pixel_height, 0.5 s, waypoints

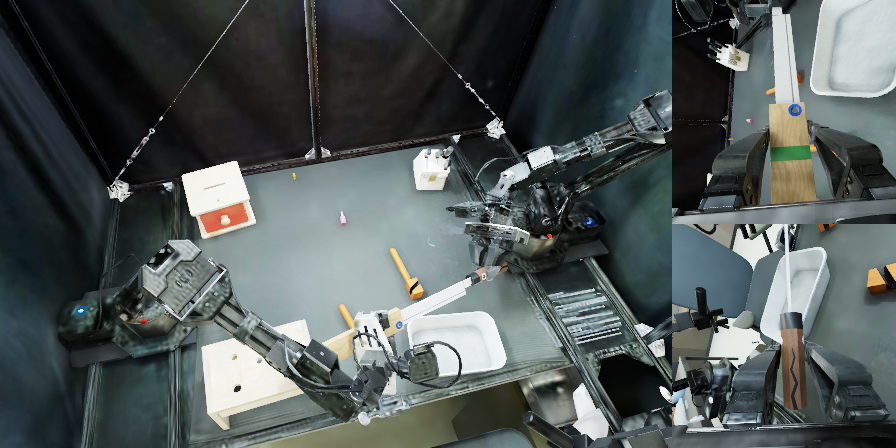R 316 782 467, -33 51 -79, -41 68 61, 24. L 93 757 337, 39 51 77, 24 75 -62, 42. Camera 905, -1 79 61, 100 1 0

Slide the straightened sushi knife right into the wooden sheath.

R479276124500500500484 L392322148500500500483
